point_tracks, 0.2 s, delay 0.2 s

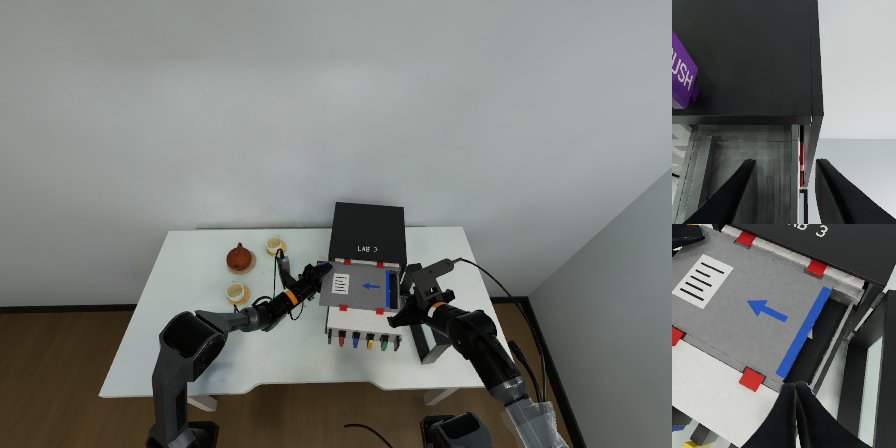R 170 185 722, -28 2 96, 91 -32 27, 0. L -26 139 897, 72 -48 50, 6 -68 -73, 28. Camera 945, 1 -64 -77
0: (435.4, 313.4, 0.607)
1: (402.2, 301.5, 0.719)
2: (409.2, 298.3, 0.724)
10: (296.0, 293.5, 0.837)
11: (327.6, 265.3, 0.880)
12: (327.0, 274.3, 0.915)

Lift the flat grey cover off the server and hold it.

0: (435.7, 313.5, 0.605)
1: (402.2, 301.3, 0.718)
2: (409.4, 298.0, 0.723)
10: (295.1, 292.8, 0.838)
11: (326.3, 263.9, 0.879)
12: (326.0, 273.0, 0.915)
